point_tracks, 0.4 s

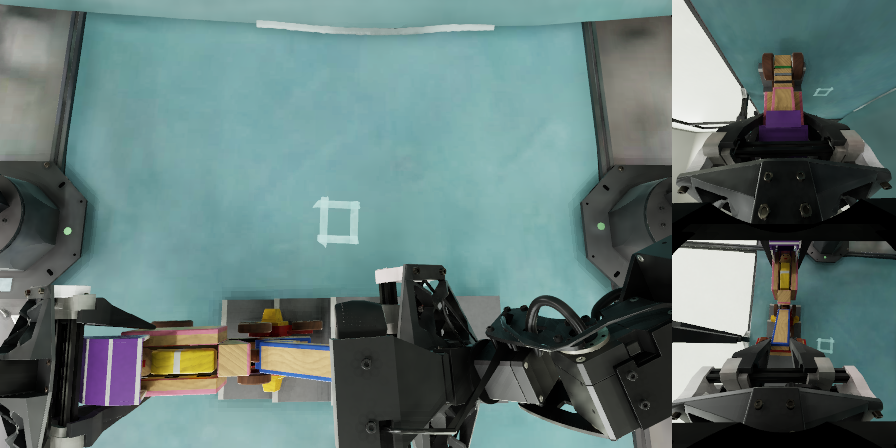R 17 124 399, -59 21 78, -6 -97 22, 31. L -204 142 461, 59 13 79, -2 -98 18, 63. Camera 668, 1 -21 -98
0: (465.9, 370.4, 0.305)
1: (357.2, 394.8, 0.393)
2: (353.1, 335.1, 0.404)
10: (-2.5, 378.3, 0.366)
11: (139.1, 320.8, 0.469)
12: (134.6, 404.7, 0.454)

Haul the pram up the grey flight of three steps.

0: (480.9, 368.9, 0.309)
1: (367.6, 375.0, 0.400)
2: (366.0, 351.7, 0.404)
10: (12.7, 376.0, 0.361)
11: (151.9, 339.0, 0.460)
12: (150.2, 381.5, 0.452)
